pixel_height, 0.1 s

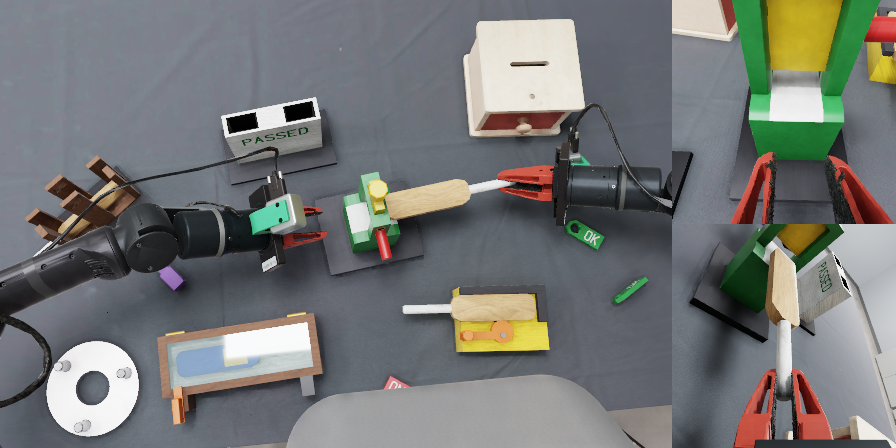R 247 808 241, -92 36 16, -16 -71 69, 12. L -31 804 179, 84 51 19, 21 0 -98, 27. Camera 921, 0 98 22, 100 0 0

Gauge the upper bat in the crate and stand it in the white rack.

R506185112499503497488 L314225117500500500501
